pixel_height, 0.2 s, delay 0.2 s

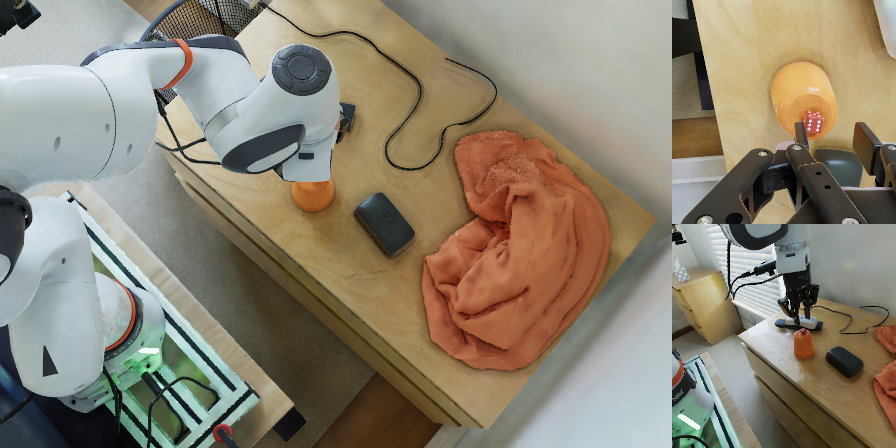R -36 1142 387, 1 100 0, 73 -1 68, 41. Camera 1281, 0 97 24, 100 0 0

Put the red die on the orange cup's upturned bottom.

R309148213500498502499
